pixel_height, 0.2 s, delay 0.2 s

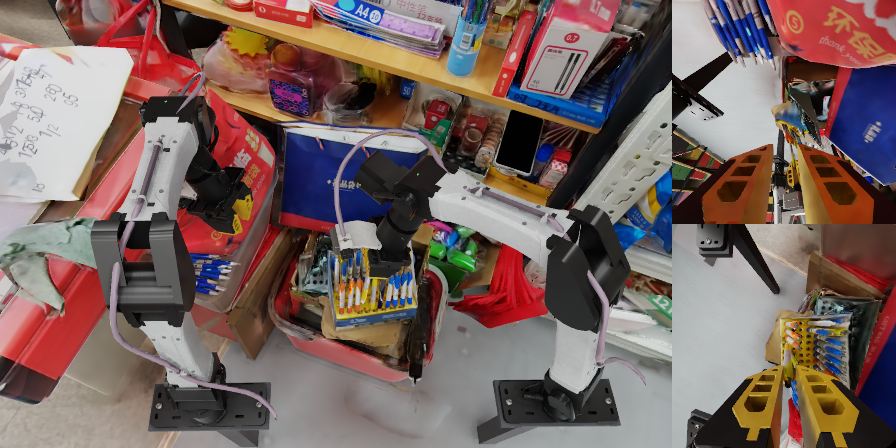R 63 838 377, -34 92 -21, -17 16 97, 11. L -172 783 443, 32 93 -17, 37 4 93, 22. Camera 959, 0 87 49, 100 0 0

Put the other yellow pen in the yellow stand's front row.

R370268116499500499489 L236220175502500503501
